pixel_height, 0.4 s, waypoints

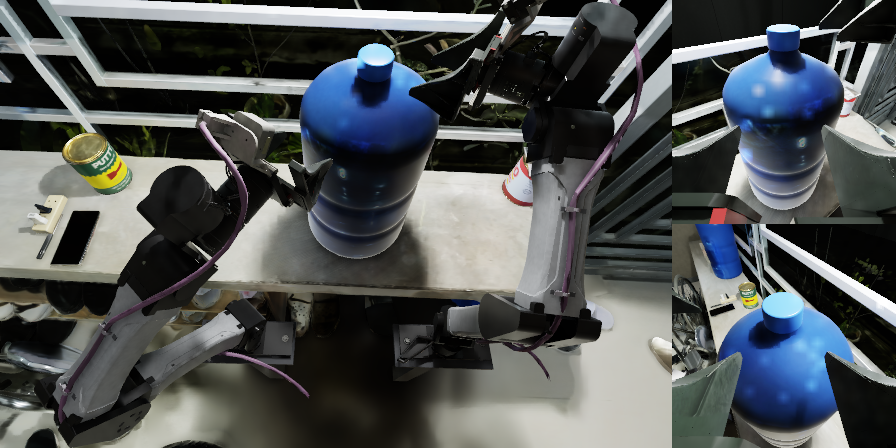R 147 347 458, -87 1 50, 50 2 87, 86. L -44 403 355, 59 -15 79, 80 0 -60, 87. Camera 870, 1 87 49, 100 -2 0

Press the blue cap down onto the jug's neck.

done
